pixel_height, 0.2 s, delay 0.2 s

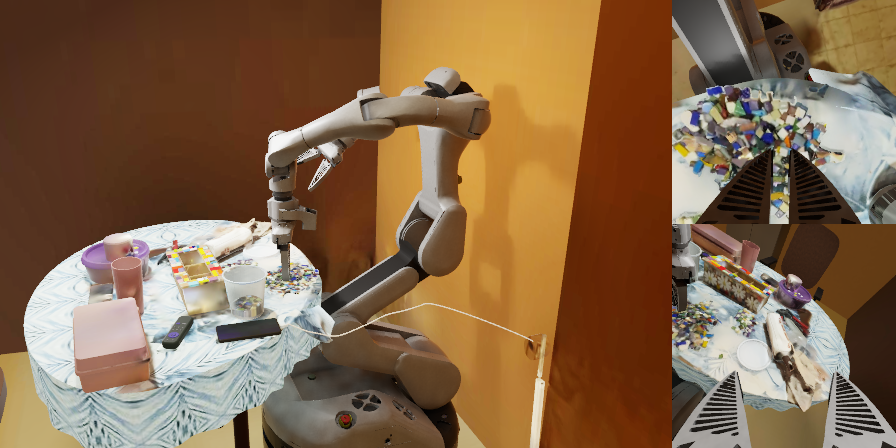R -123 574 2039, -74 62 -27, -59 -42 69, 119. L -147 768 1665, 0 100 1, 0 1 -100, 21. Camera 802, 0 34 94, 100 0 0

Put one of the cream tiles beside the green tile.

L286276032499500500499
